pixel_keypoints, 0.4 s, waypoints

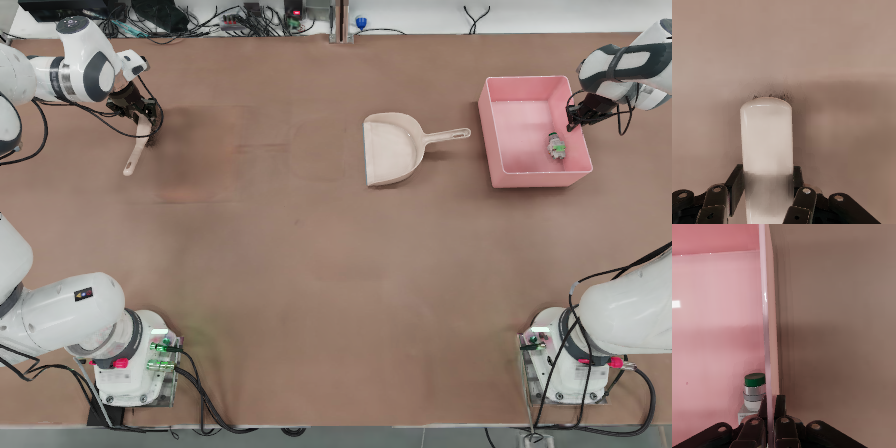R 679 -276 1140, -6 36 93, 100 1 6, 4. L -571 -309 1192, 0 36 93, 100 0 -1, 39. Camera 1044, -1 -36 -93

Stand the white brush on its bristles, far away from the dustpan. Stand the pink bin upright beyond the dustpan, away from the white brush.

R762315501732356501737356500 L291308500315348500308348500
